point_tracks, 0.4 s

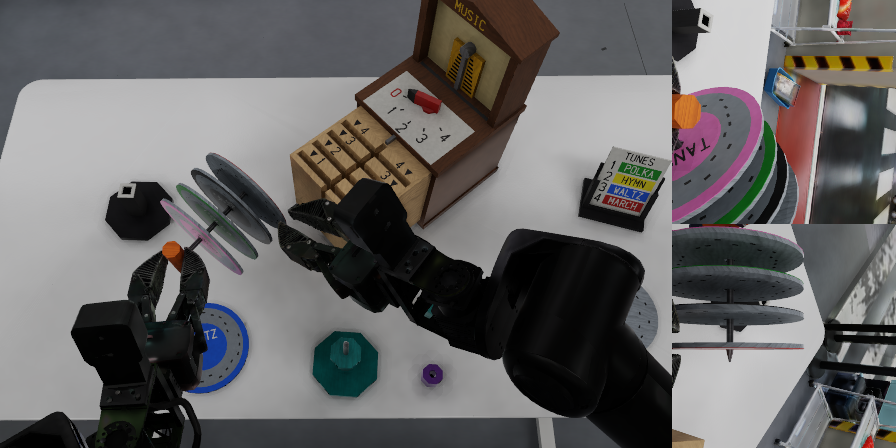R -51 -2 708, -65 -31 69, 63 -72 28, 13. L -186 40 706, -6 -67 74, 99 -11 -2, 20. Camera 858, -1 -44 -90
0: (362.7, 257.5, 0.625)
1: (282.7, 232.6, 0.703)
2: (301.4, 211.8, 0.712)
10: (159.8, 342.2, 0.617)
11: (193.0, 256.3, 0.705)
12: (159.0, 260.0, 0.706)

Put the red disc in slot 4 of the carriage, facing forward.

0: (355.2, 252.6, 0.638)
1: (278.5, 228.8, 0.717)
2: (296.5, 209.2, 0.727)
10: (159.8, 342.2, 0.616)
11: (184.5, 257.2, 0.705)
12: (167.5, 259.0, 0.706)
